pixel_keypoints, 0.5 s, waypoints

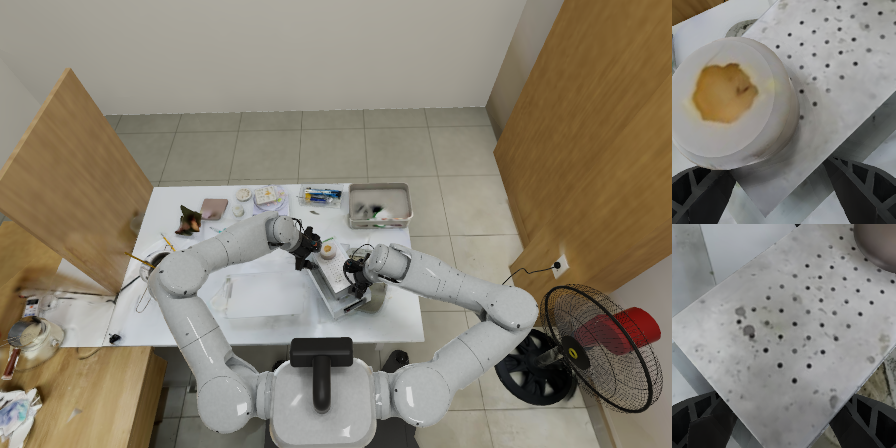R 57 192 1224, -37 33 87, 28 -85 45, 56. L -61 115 1276, 47 40 79, -24 91 -32, 56. Camera 1293, -2 -54 -84

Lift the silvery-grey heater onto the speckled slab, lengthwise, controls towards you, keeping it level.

R538579484518594497527571486 L483519507498556500507533493
